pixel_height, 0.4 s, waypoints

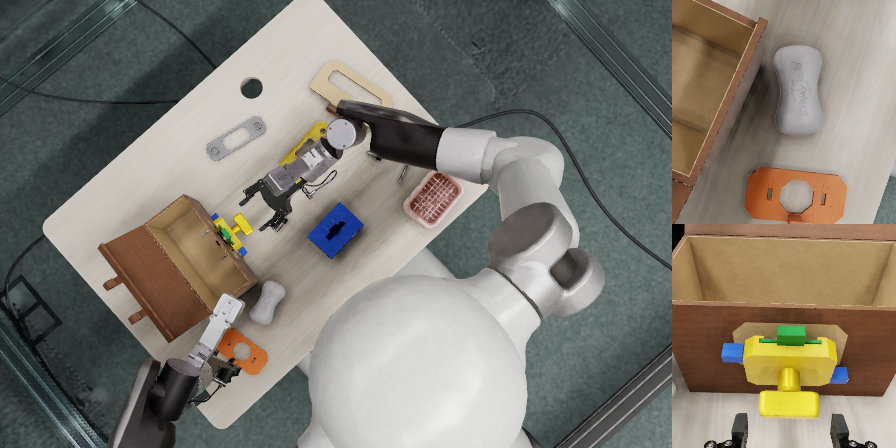R -163 1332 106, -73 40 -56, -62 -2 79, 58. L -225 1299 -185, 13 99 5, 89 -10 -45, 28. Camera 1421, 0 100 6, 100 0 0

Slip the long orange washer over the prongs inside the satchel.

R257213089500500500501 L219381076496520516501
